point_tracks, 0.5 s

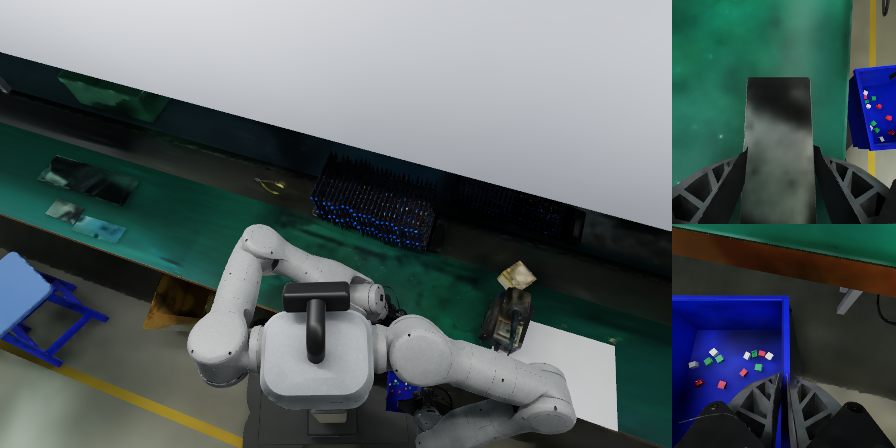R 263 525 1274, 8 -4 100, 99 9 -7, 3. L 186 331 1292, 43 51 75, -18 86 -47, 49. Camera 1333, -2 -48 -88
0: (425.1, 410.5, 1.155)
1: (415.9, 390.9, 1.275)
2: (423.4, 391.8, 1.273)
10: (381.5, 315.2, 1.202)
11: (393.0, 338.7, 1.276)
12: (395.6, 317.3, 1.309)

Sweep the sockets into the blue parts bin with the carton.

0: (435.1, 408.7, 1.081)
1: (419.9, 386.9, 1.200)
2: (426.6, 386.0, 1.200)
10: (357.3, 293.8, 1.239)
11: (371.4, 313.6, 1.320)
12: (372.0, 298.3, 1.344)
